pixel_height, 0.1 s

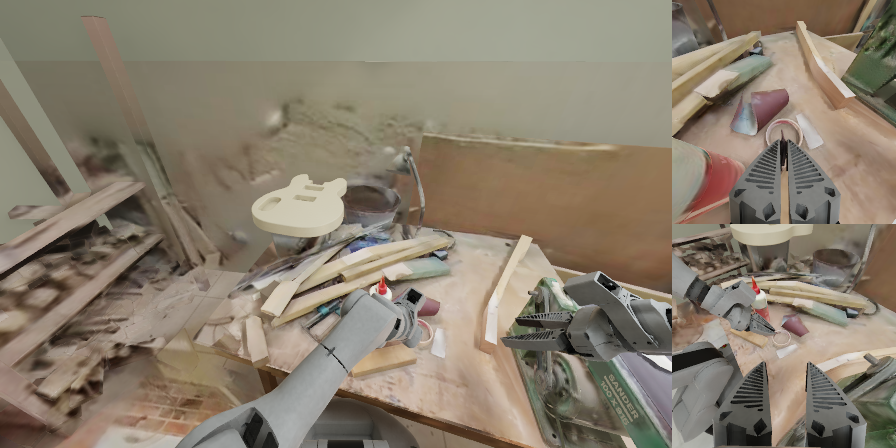R 410 508 335, -39 79 48, 78 0 63, 71. L 239 674 453, 46 77 44, 70 -1 -72, 10. Base. Camera 740, 0 55 84, 100 0 0

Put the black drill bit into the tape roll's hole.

R516331233500500500501 L416328064500500500490 B500500500
